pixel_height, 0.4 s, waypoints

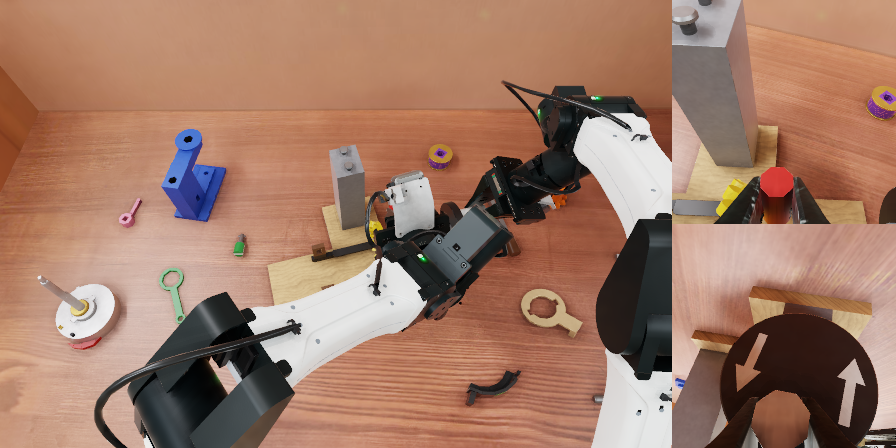R 186 639 375, -58 81 2, 23 18 -96, 21. L 55 597 353, -21 49 85, 97 -2 25, 13. Camera 754, -5 87 49, 100 6 0

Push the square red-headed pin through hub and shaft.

R477212115500501500479 L396218156498502502487
